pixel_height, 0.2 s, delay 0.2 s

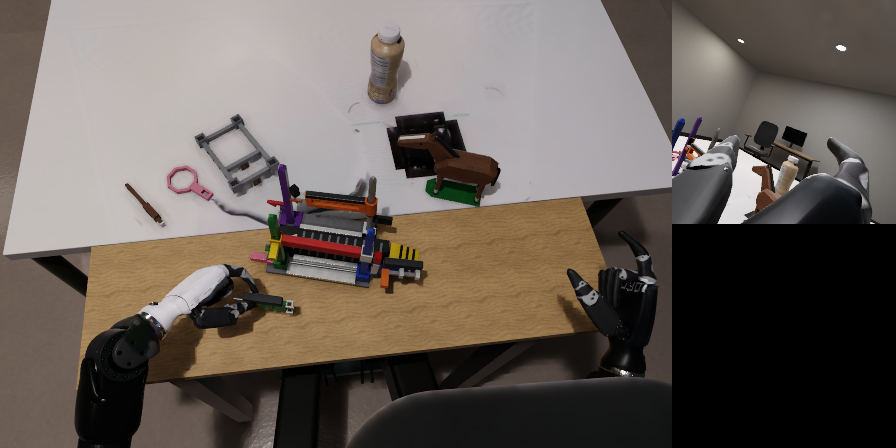R 348 625 266, -64 -42 64, 77 -37 52, 71, tips -1 74 174, -2 157 178, -14 100 120, -32 100 120, -50 102 118. L -130 788 259, 83 55 -6, 10 -5 99, 12, tips -1 105 162, -4 138 173, 7 102 116, 26 106 115, 44 111 111. Camera 872, 0 90 45, 100 0 0

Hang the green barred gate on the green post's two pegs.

R609242268505505478505t500500500i500500500r500500500 L233262098499495499488t500500500
